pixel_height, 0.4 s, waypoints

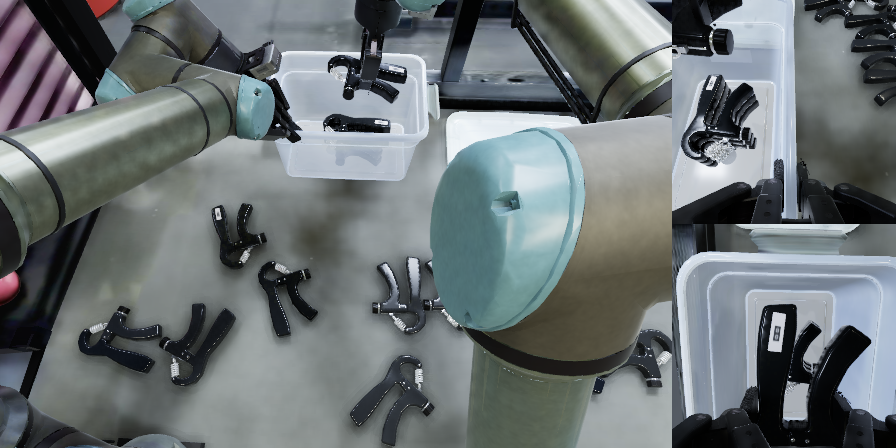R 42 544 615, -12 99 1, -6 0 -100, 61. L -94 591 512, 53 85 -3, -6 0 -100, 12. Camera 765, -2 88 48, 100 2 0

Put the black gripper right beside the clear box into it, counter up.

R356113107499505501460 L293134174500500500488
